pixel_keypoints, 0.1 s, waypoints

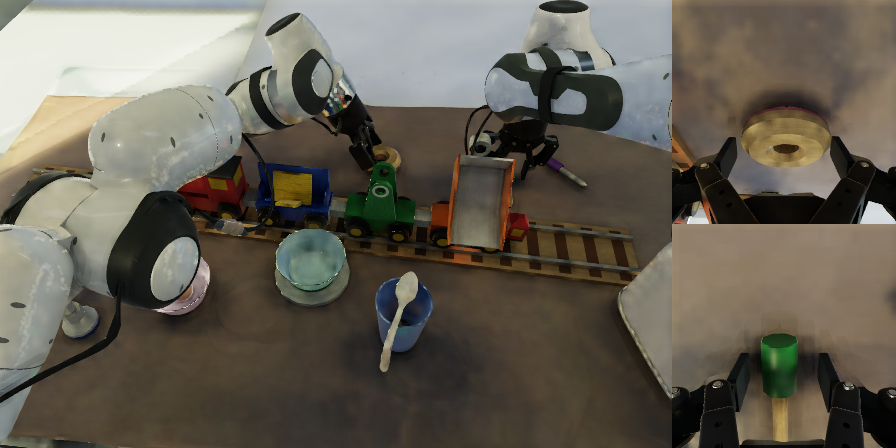R 355 -106 965, 3 66 75, 98 11 -14, 52. L 91 -138 993, 53 55 65, 3 -77 64, 87. Camera 705, -3 -63 -77

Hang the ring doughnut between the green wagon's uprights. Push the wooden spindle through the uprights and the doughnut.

R688353502652420504691426503 L518349507545383505547431510
